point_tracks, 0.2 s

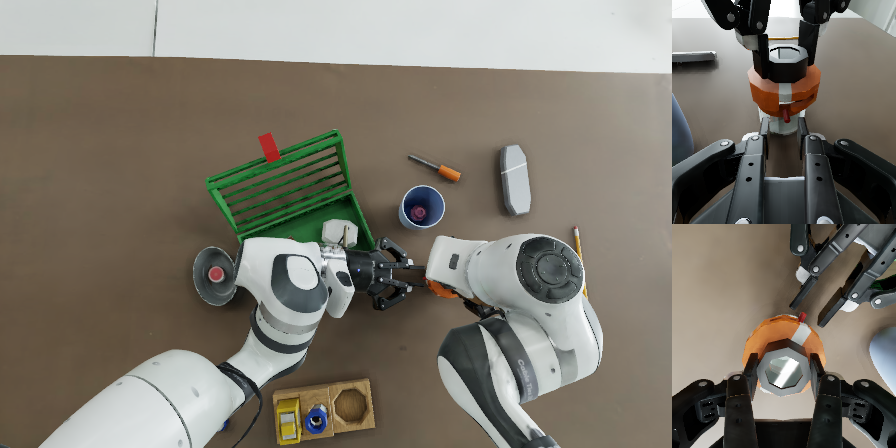R 210 98 789, -3 15 99, -46 -88 12, 46. L 155 101 832, 90 12 41, -6 98 -16, 27. Camera 875, 2 -15 -99
0: (474.2, 275.6, 0.670)
1: (460.4, 294.1, 0.785)
2: (442.4, 261.7, 0.793)
10: (361.6, 271.7, 0.783)
11: (416.3, 288.9, 0.828)
12: (417.0, 264.1, 0.836)

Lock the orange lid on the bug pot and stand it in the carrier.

0: (468.9, 274.1, 0.687)
1: (451.0, 283.1, 0.804)
2: (444.1, 270.8, 0.807)
10: (361.7, 270.9, 0.783)
11: (415.7, 287.7, 0.831)
12: (416.2, 262.6, 0.839)
